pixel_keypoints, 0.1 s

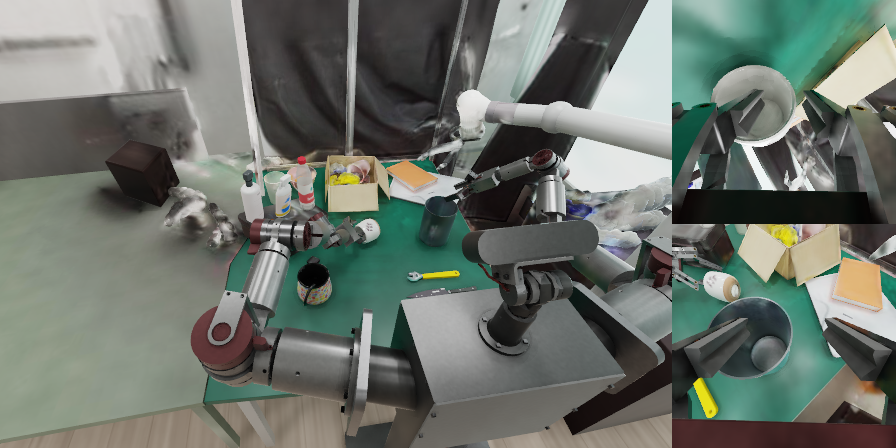R 455 -121 1275, -56 23 80, 59 -56 58, 81. L 92 18 1349, 31 -11 94, -56 -82 9, 47. Camera 1004, -1 -72 -69

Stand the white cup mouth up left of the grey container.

R640441500607467497618446503 L514510501517498501525513502
